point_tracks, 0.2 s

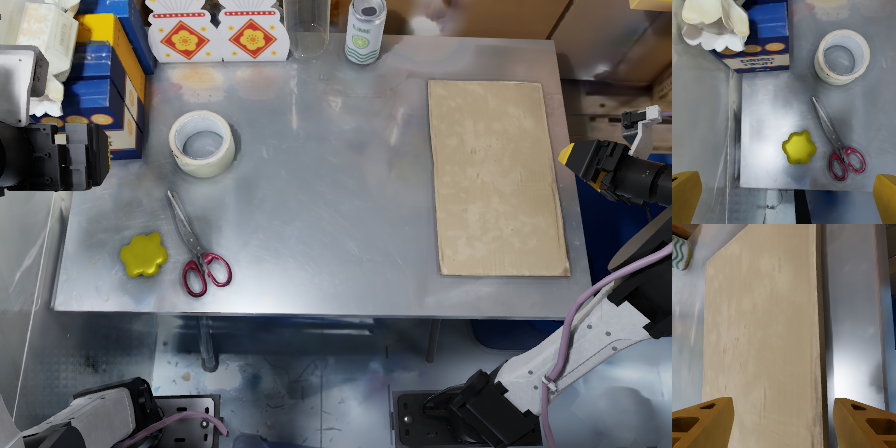R 378 -98 902, -61 -31 73, 69 25 68, 49. L -304 -76 594, -5 -15 99, 100 1 5, 88. Camera 854, 5 -34 -94
0: (650.7, 181.6, 0.814)
1: (565.0, 154.9, 0.878)
2: (582.7, 169.1, 0.925)
10: (-21.0, 155.6, 0.476)
11: (97.1, 152.2, 0.597)
12: (-8.5, 150.8, 0.591)

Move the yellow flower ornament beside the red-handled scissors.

0: (684.8, 166.6, 0.759)
1: (590.9, 139.0, 0.824)
2: (609.5, 153.8, 0.871)
10: (-21.1, 155.7, 0.476)
11: (97.3, 152.2, 0.597)
12: (-8.9, 150.8, 0.591)
